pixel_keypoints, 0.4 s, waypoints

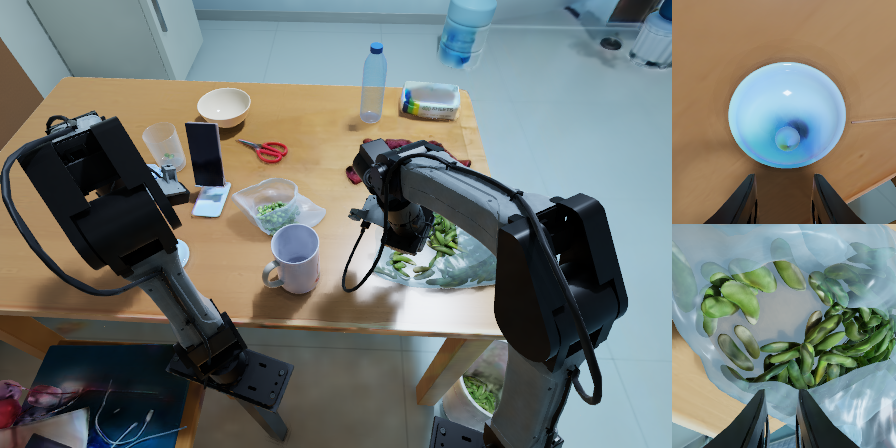R 154 30 718, 35 39 85, 42 -88 22, 18. L -367 20 741, 0 60 80, 70 57 -43, 31. Camera 698, 0 -60 -80

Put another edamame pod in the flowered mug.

R581484521591525524596503518 L287455500322527498308503502
